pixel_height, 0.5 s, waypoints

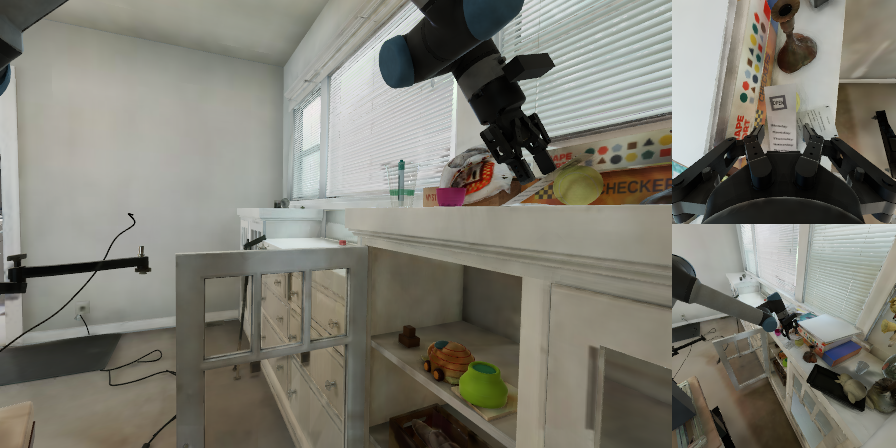R 323 -69 530, 43 89 -16, -81 29 -51, 61. Camera -11, 0 4 100, 100 -1 0

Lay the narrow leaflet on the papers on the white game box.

R541181042497502504491
